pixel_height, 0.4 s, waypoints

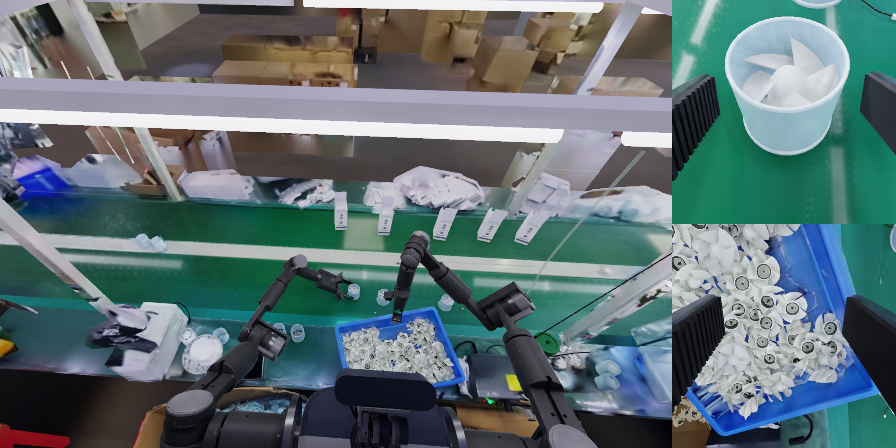R 223 1018 523, 2 100 0, 23 -1 97, 62. L 81 1224 741, 80 60 1, 2 0 -100, 73. Camera 1258, 0 72 69, 100 0 0

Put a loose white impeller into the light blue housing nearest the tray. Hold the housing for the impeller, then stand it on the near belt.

R396314239499501501502 L343285085500500501502
